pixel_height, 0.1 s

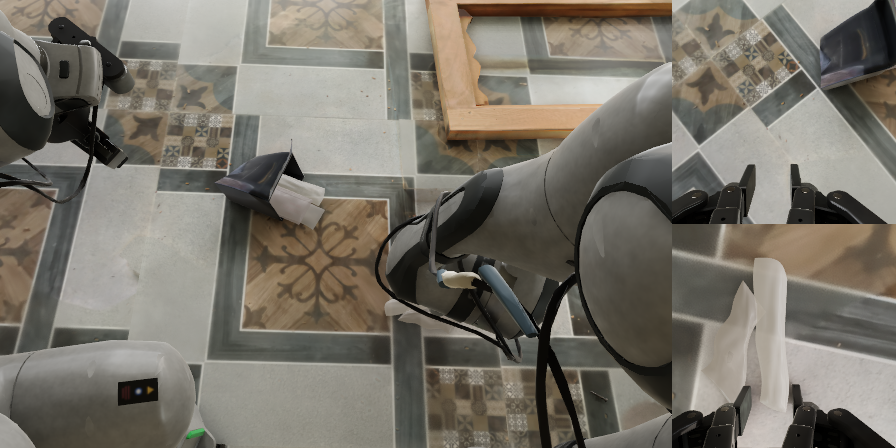R 224 850 261, -4 100 -1, -21 0 98, 39. L -303 660 409, 13 98 16, 76 0 -65, 33. Camera 862, 3 91 42, 100 -3 0

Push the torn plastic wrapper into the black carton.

R452293011499500500461 L110153202500500500499
